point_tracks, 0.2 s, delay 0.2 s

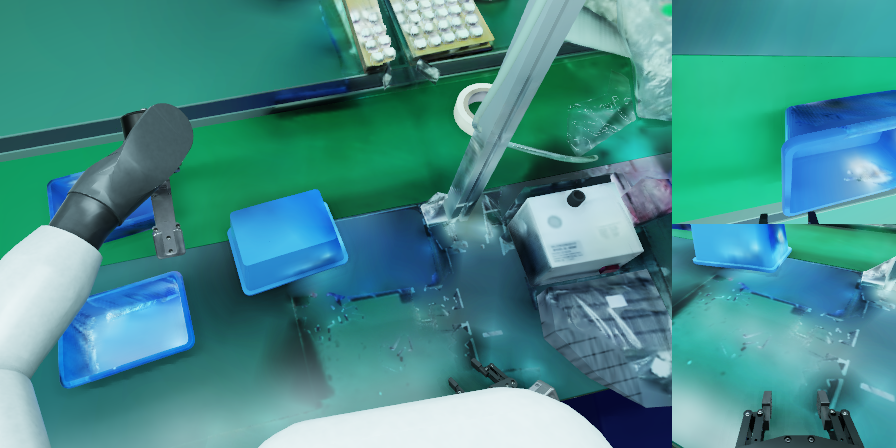R 213 248 784, -55 -47 69, 80 -54 26, 44. L -326 -104 866, -35 1 94, -92 20 -34, 39. Camera 833, 0 -44 -90
0: (529.5, 435.2, 0.701)
1: (453.9, 389.9, 0.775)
2: (482.6, 365.4, 0.792)
10: (152.7, 155.9, 0.754)
11: (135.4, 168.1, 0.856)
12: (170.1, 162.9, 0.877)

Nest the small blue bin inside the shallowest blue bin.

0: (529.6, 435.2, 0.701)
1: (453.7, 390.2, 0.775)
2: (482.8, 365.3, 0.792)
10: (153.8, 159.3, 0.765)
11: (136.5, 171.0, 0.867)
12: (171.3, 165.7, 0.887)
